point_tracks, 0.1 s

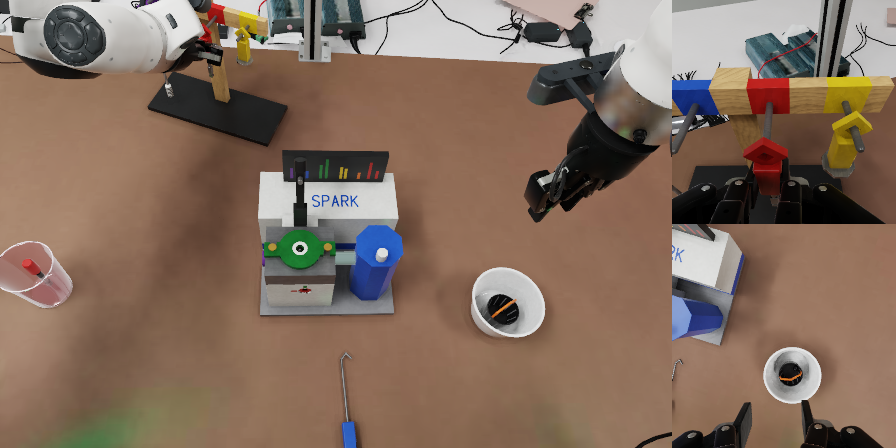R 286 -22 636, -7 49 87, 93 -29 23, 46. L -238 -324 884, 20 -33 92, 94 33 -9, 21. Camera 848, 7 -49 -87
0: (601.5, 151.4, 0.532)
1: (530.8, 214.5, 0.629)
2: (572.1, 200.6, 0.644)
10: (173.0, 47.2, 0.773)
11: (216.7, 51.3, 0.882)
12: (196.5, 44.8, 0.886)

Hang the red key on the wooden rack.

0: (601.6, 151.3, 0.532)
1: (531.1, 214.4, 0.629)
2: (572.0, 200.6, 0.644)
10: (173.9, 46.5, 0.775)
11: (212.3, 49.1, 0.885)
12: (202.2, 45.9, 0.886)
